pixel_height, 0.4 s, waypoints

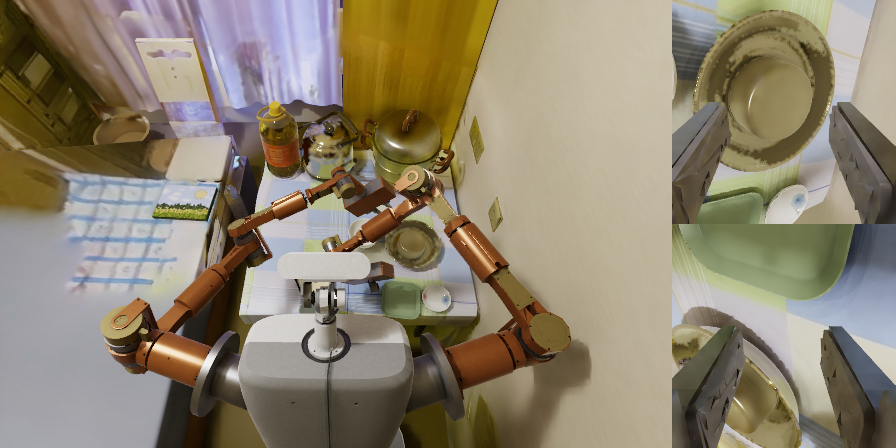R 132 1177 527, 53 82 23, -85 53 8, 26. L 147 1066 740, 57 82 10, 81 -58 13, 35. Camera 1265, -2 84 54, 100 2 0

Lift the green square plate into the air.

R372293058473517486499 L385210201501500500499
